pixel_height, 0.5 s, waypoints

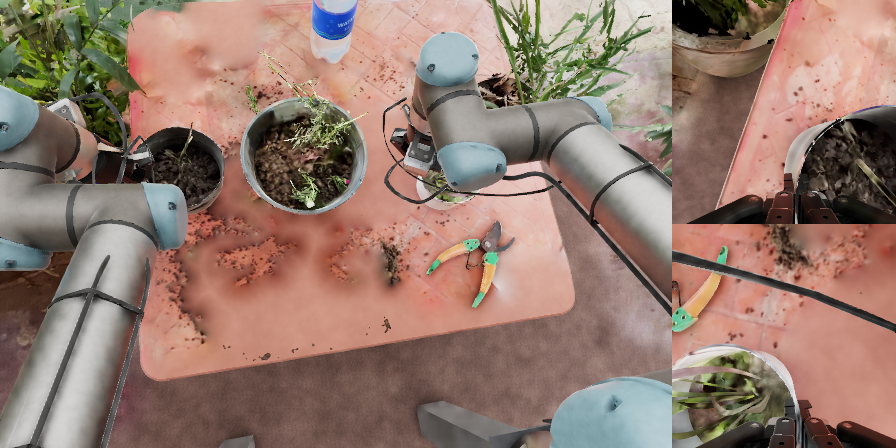R 229 815 333, 14 99 -6, -91 16 38, 6. L -268 778 266, 19 98 11, 87 -22 44, 4. Camera 893, 8 96 25, 100 -8 0

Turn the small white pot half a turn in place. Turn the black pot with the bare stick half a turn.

R421147077500562500494 L139166113499561499496
